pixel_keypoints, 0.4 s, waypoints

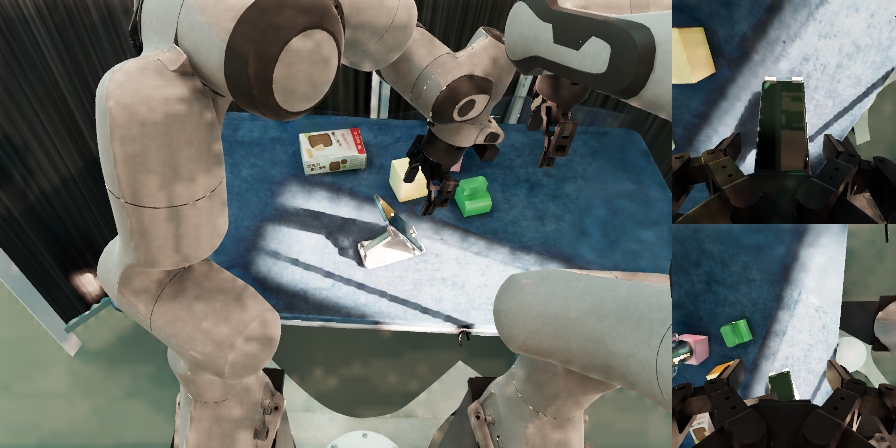R 337 -132 829, 2 63 78, -5 78 -62, 85. L 157 -55 969, -28 68 68, 26 74 -62, 85. Camera 871, 0 -64 -77

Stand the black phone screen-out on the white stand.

done
